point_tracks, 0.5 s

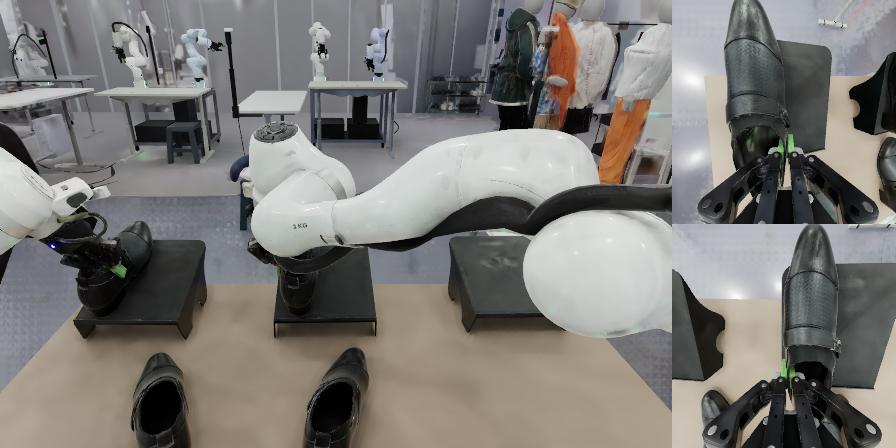R -116 95 865, -6 69 72, 100 1 8, 5. L -457 99 850, 31 61 73, 95 -23 -20, 8. Camera 600, 0 -91 -42
0: (279.4, 230.3, 0.778)
1: (275.5, 268.6, 0.864)
2: (287.5, 268.6, 0.866)
10: (72.5, 237.7, 0.763)
11: (122.9, 270.0, 0.847)
12: (111.7, 272.8, 0.853)

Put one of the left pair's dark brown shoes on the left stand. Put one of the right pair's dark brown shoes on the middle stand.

0: (279.5, 226.4, 0.770)
1: (269.5, 265.4, 0.855)
2: (293.6, 265.4, 0.859)
10: (70.0, 233.4, 0.753)
11: (122.2, 266.7, 0.838)
12: (103.8, 270.6, 0.845)
